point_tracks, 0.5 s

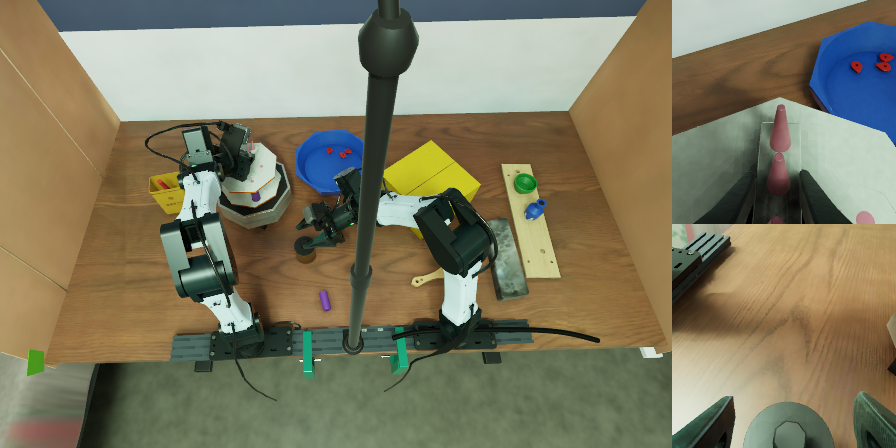R -79 31 979, -85 47 25, -33 -83 46, 55. L -235 -181 1007, 34 -36 87, 91 37 -20, 20. Camera 992, 0 -47 -88
0: (344.8, 213.8, 0.949)
1: (309.6, 248.6, 0.962)
2: (301.1, 224.0, 0.996)
10: (220.7, 166.5, 0.903)
11: (254.3, 158.6, 1.003)
12: (241.5, 153.6, 1.011)

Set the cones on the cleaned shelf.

0: (344.8, 213.9, 0.949)
1: (309.7, 248.8, 0.962)
2: (301.1, 224.0, 0.996)
10: (220.5, 166.8, 0.903)
11: (259.6, 161.0, 1.000)
12: (236.2, 151.9, 1.014)
